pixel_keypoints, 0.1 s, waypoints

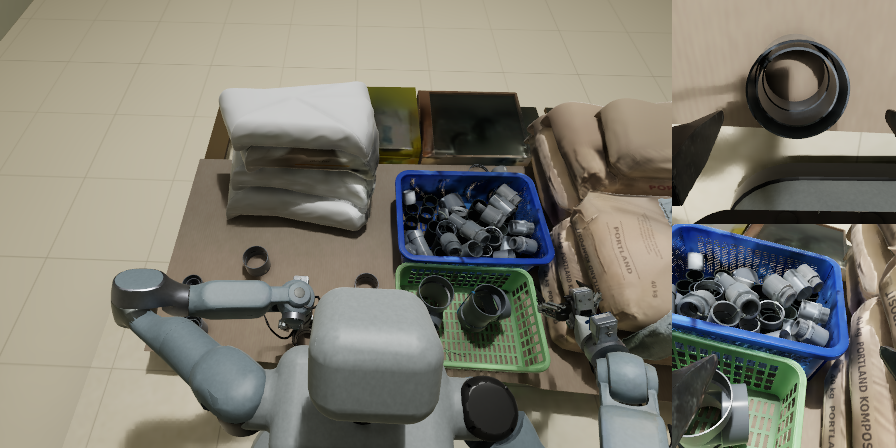R 577 160 1020, 3 -48 88, 96 -24 -16, 101. L -98 337 1216, 0 52 86, 100 3 -3, 100. Camera 1337, 0 -52 -85

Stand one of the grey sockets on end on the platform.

R742637500694598500742583500 L466646507489664506448662506
